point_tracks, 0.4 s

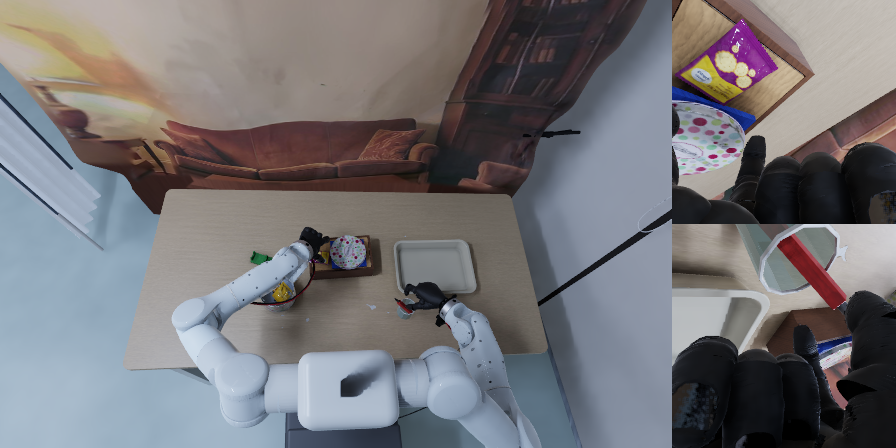R 260 275 1343, -85 34 41, 0 77 -63, 38, tips 3 -125 192, 4 -171 194, -6 -135 119, 4 -134 105, 26 -135 103. L -65 99 1409, 33 54 77, 19 -84 51, 66, tips -7 114 199, 3 196 199, -2 143 106, 14 142 90, 39 133 86. Camera 1410, 0 -50 -87
0: (440.6, 291.7, 1.294)
1: (407.5, 293.5, 1.361)
2: (409.5, 308.0, 1.325)
3: (0.003, -0.125, 0.192)
4: (0.004, -0.171, 0.194)
5: (-0.006, -0.135, 0.119)
6: (0.004, -0.134, 0.105)
7: (0.026, -0.135, 0.103)
10: (306.3, 233.8, 1.316)
11: (321.2, 240.5, 1.430)
12: (316.3, 260.6, 1.387)
13: (-0.007, 0.114, 0.199)
14: (0.003, 0.196, 0.199)
15: (-0.002, 0.143, 0.106)
16: (0.014, 0.142, 0.090)
17: (0.039, 0.133, 0.086)

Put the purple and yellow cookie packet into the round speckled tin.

0: (440.7, 291.8, 1.294)
1: (407.6, 293.6, 1.361)
2: (409.6, 307.8, 1.325)
3: (0.002, -0.124, 0.192)
10: (305.5, 237.6, 1.340)
11: (321.0, 244.5, 1.453)
12: (314.1, 264.5, 1.410)
13: (-0.006, 0.114, 0.199)
14: (0.003, 0.196, 0.198)
